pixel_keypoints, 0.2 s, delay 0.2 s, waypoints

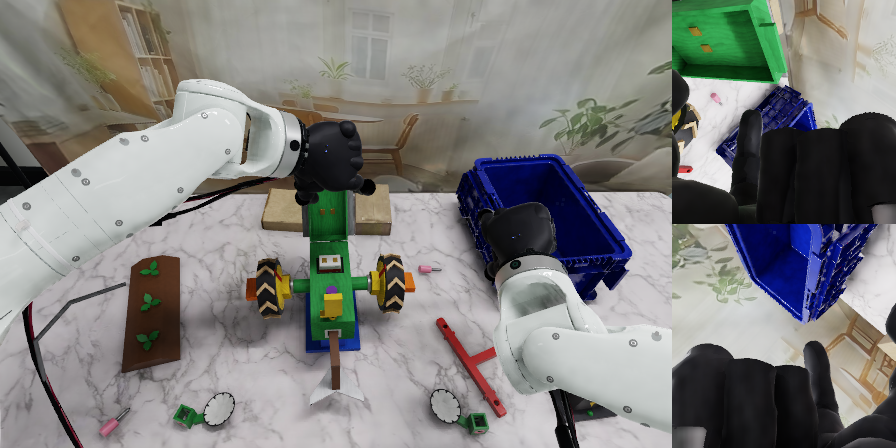R 265 35 650, 13 29 95, -22 94 -26, 53, tips -31 -122 202, -17 -187 199, -30 -137 94, -13 -136 82, 2 -128 80. L -9 -62 651, -14 37 92, 91 -32 27, 48, tips -45 136 191, -32 188 187, -29 139 86, -18 136 76, 1 130 70. Camera 715, 0 -68 -73

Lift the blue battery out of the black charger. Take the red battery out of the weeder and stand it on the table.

R714567494694552492680621499t500500500i500500500 L511390503514446500480469493t503503499i503497499
